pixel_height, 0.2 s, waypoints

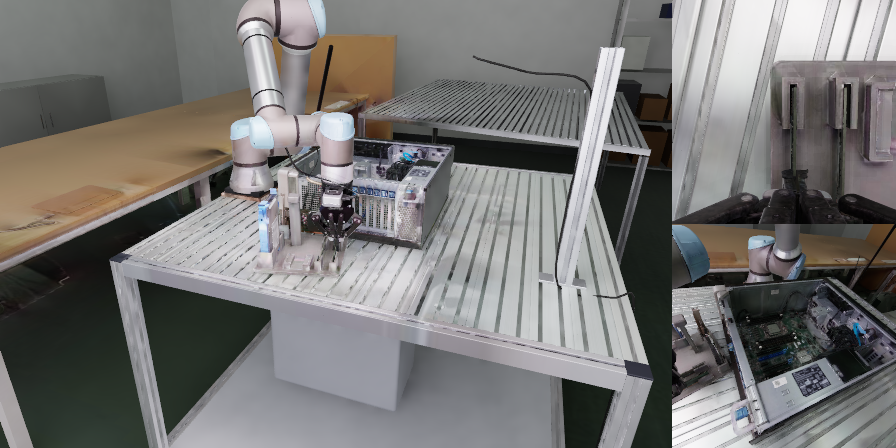R 1 529 1078, -1 100 0, -99 -1 13, 2. Camera 570, 0 40 92, 100 0 0

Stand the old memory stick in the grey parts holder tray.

R337247037500500500498
